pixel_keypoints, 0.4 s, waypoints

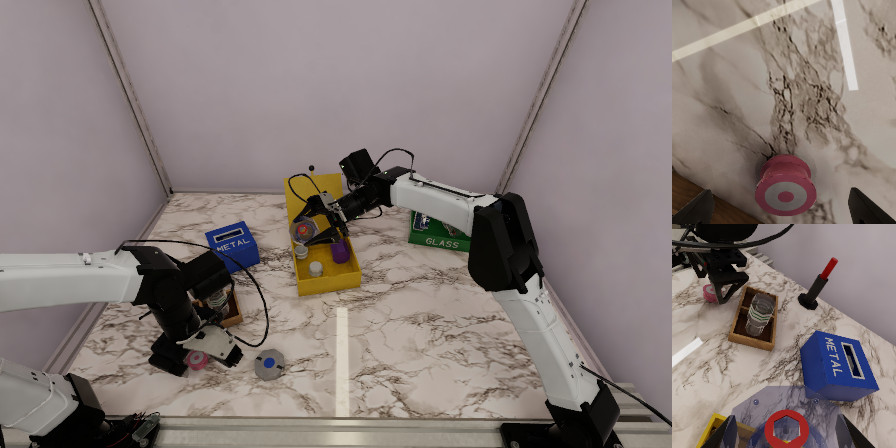R -73 16 707, -89 46 3, -42 -83 37, 61. L -275 258 625, -2 76 65, -33 61 -72, 81. Camera 643, 2 -76 -65

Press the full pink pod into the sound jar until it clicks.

R520480489477531492472515492 L345648510344736506380664511
